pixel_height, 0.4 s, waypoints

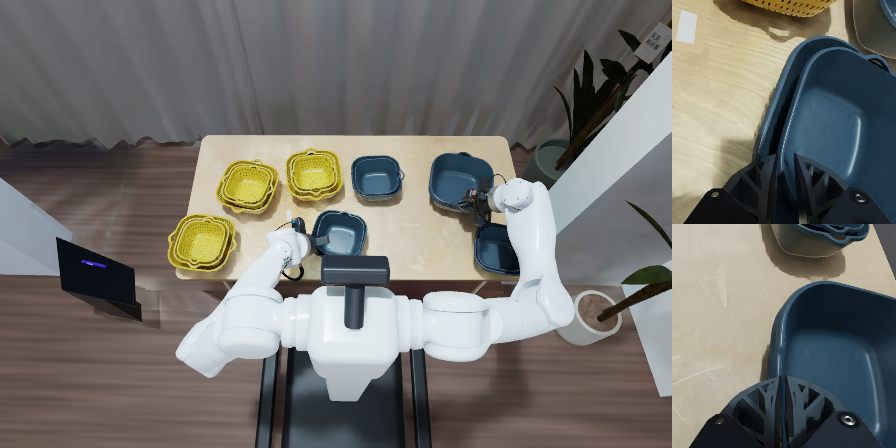R 416 1139 669, -42 82 38, 21 -32 92, 2. L -62 1166 538, 28 84 46, 93 -35 7, 12. Camera 1240, 0 89 46, 100 0 0

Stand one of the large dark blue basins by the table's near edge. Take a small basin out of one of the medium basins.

R465200131500500500498 L316243073501500502488
